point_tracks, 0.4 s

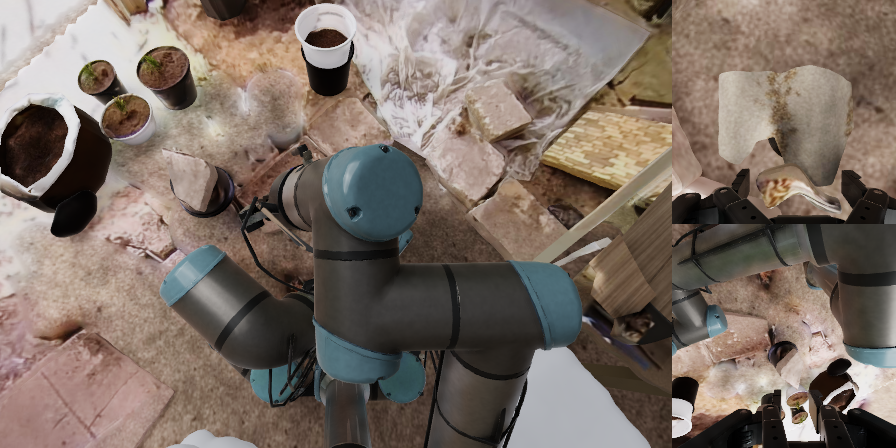R -95 -33 582, -42 -3 91, -81 46 -36, 30. L 81 -56 1182, 0 29 96, 14 95 -29, 88. Camera 1160, -1 -29 -96
0: (298.9, 199.1, 0.473)
1: (286.6, 194.4, 0.591)
2: (257.2, 209.0, 0.573)
10: (365.4, 190.8, 1.068)
11: (365.5, 222.4, 1.167)
12: (359.8, 189.3, 1.198)

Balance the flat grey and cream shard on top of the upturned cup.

0: (298.7, 199.2, 0.473)
1: (286.7, 194.4, 0.591)
2: (256.8, 209.3, 0.572)
10: (361.5, 180.0, 0.992)
11: (362.1, 214.5, 1.092)
12: (356.0, 179.4, 1.122)
